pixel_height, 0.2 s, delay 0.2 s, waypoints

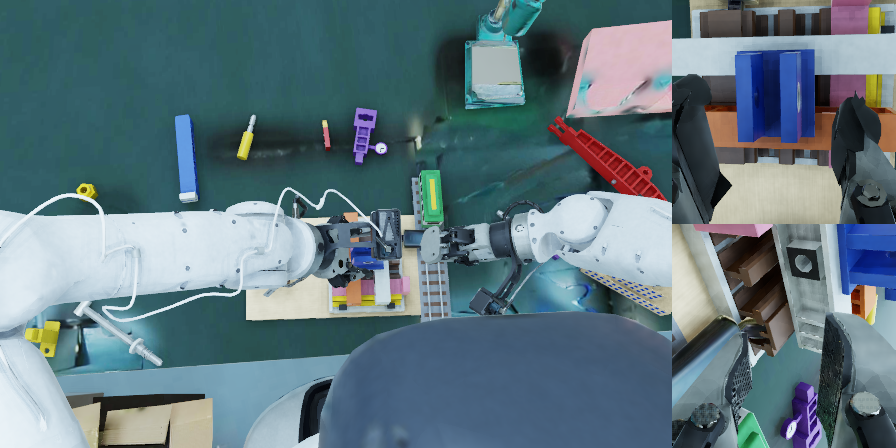R 155 953 207, -84 53 -4, -53 -83 16, 30. L 43 897 193, 59 80 14, 5 14 -99, 48. Camera 1050, 0 97 26, 100 0 0

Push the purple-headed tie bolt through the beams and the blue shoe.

R448252095472514483536 L364276147523496479501
